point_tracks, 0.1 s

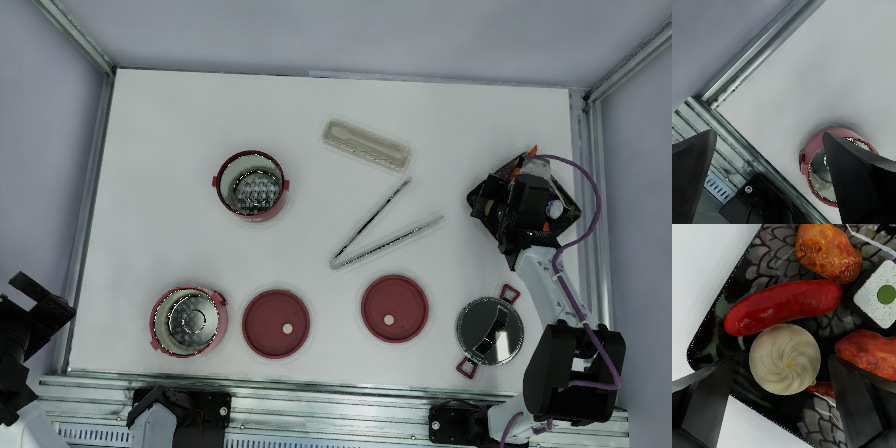R 363 -37 1000, 21 -43 88, 95 30 -8, 80. L -489 155 737, -43 -30 85, 73 -67 14, 89. Camera 1009, 0 -21 -98
0: (506.9, 231.1, 0.894)
1: (478.2, 200.4, 1.004)
2: (522.2, 213.9, 0.996)
10: (24.7, 359.3, 0.635)
11: (63.4, 295.7, 0.745)
12: (8.3, 342.4, 0.730)

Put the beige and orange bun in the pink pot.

0: (503.7, 234.0, 0.907)
1: (475.6, 203.0, 1.016)
2: (518.8, 216.0, 1.009)
10: (24.5, 359.5, 0.635)
11: (63.6, 295.6, 0.745)
12: (7.9, 342.8, 0.730)
